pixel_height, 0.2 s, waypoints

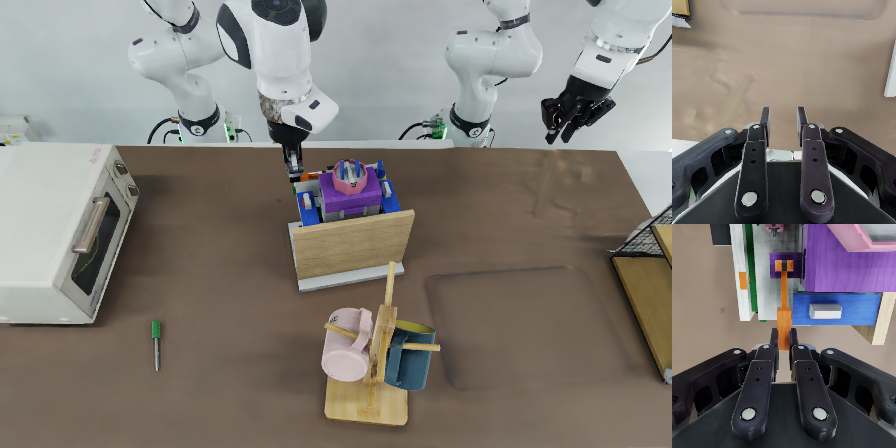R -70 635 575, 1 100 0, 20 0 -98, 11. L 456 568 628, 0 100 0, -99 0 -12, 28. Camera 884, 2 81 58, 100 -2 0

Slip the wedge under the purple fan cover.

R296174249500499501489 L559136316499500500499
